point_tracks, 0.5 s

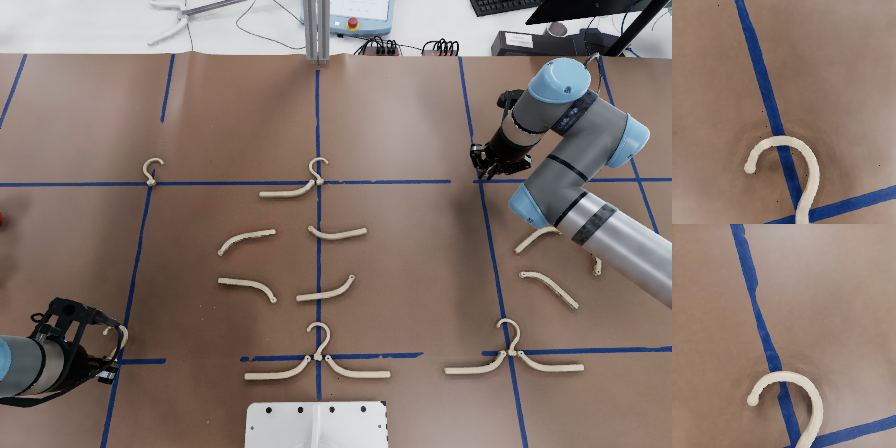R 354 -119 866, -2 36 93, 97 24 -7, 17. L -438 268 698, -3 35 93, 96 25 -7, 17. Camera 798, 2 -36 -93
0: (509.7, 144.8, 0.754)
1: (478.3, 171.7, 0.868)
2: (494.0, 175.3, 0.865)
10: (62.9, 365.7, 0.585)
11: (114.1, 368.1, 0.696)
12: (96.2, 362.6, 0.699)

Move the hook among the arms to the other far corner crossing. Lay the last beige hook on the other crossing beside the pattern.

0: (505.0, 149.4, 0.769)
1: (478.2, 176.0, 0.882)
2: (486.5, 177.9, 0.880)
10: (70.1, 368.6, 0.600)
11: (114.8, 369.7, 0.711)
12: (105.7, 365.9, 0.713)
